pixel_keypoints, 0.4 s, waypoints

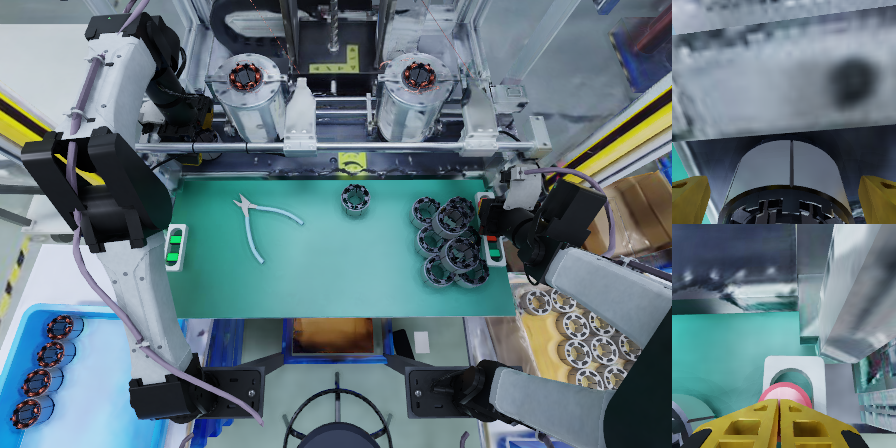R 314 -41 630, -5 -43 90, 100 1 6, 0. L -290 -175 658, 1 37 93, 10 -93 36, 76. Camera 591, 0 -34 -94

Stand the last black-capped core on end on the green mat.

R686512507647475508656475508 L340318497374349499362409496
